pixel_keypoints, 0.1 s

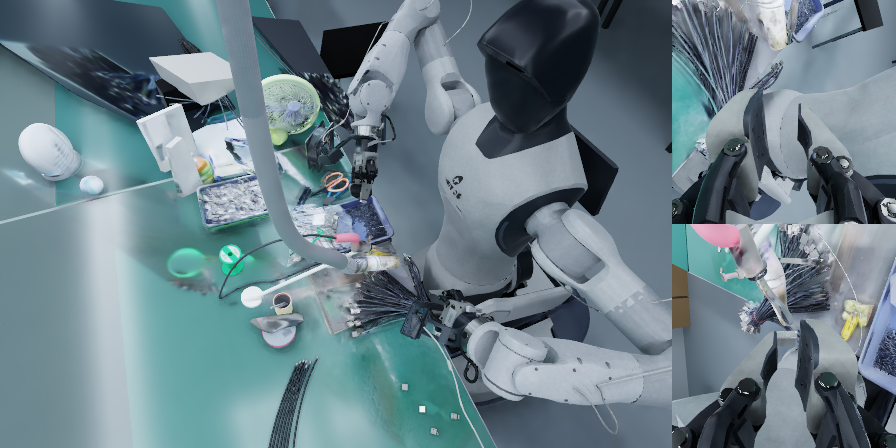R 68 -68 1160, -7 100 6, -38 -8 92, 12. L 203 156 978, -39 -32 86, 30 -93 -21, 19. Camera 1121, 0 -58 -81

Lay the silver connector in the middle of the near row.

R533392494537461479533463469 L620625517591565506585583509
